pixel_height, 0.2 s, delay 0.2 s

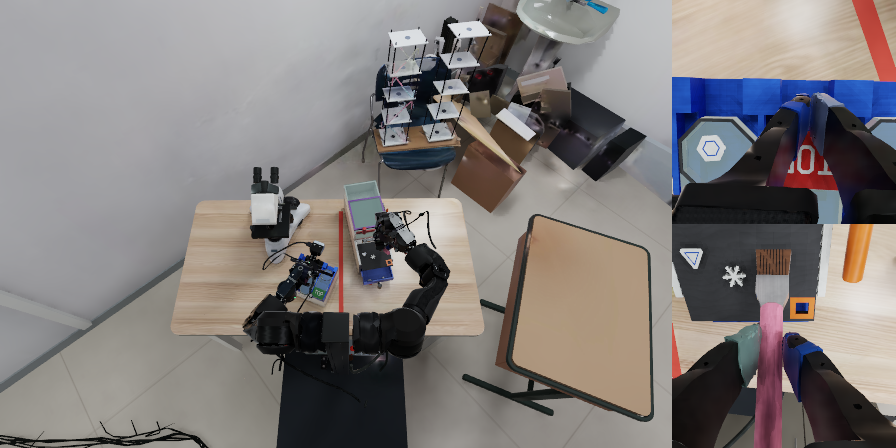R 150 1162 518, 0 100 -1, 99 0 16, 13. L -96 1249 495, 21 84 50, 92 0 -40, 0. Camera 1354, -2 88 47, 100 2 0

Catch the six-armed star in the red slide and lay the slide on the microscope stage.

R384248192500500500487 L315271103499499500500
